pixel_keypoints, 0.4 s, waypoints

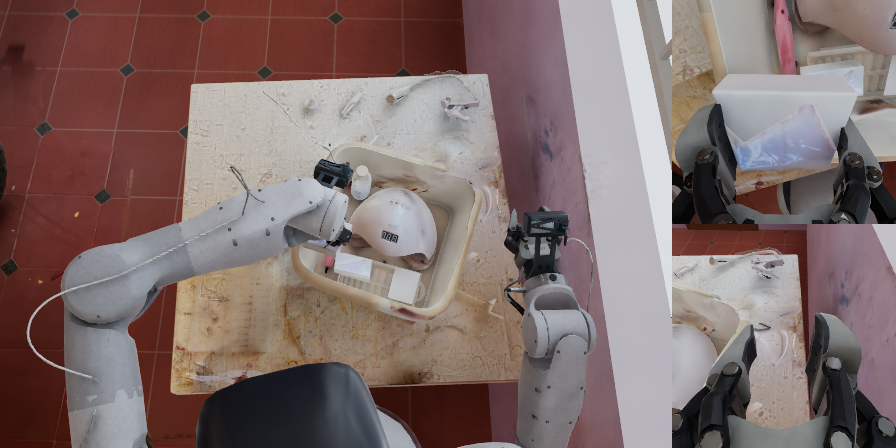R 359 -20 1062, -2 -83 56, 100 -3 0, 41. L -20 19 1107, 8 17 98, 94 32 -13, 81. Camera 1206, -1 -36 -93

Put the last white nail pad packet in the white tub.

R702566500673485500702483500 L567556482586576485543556483
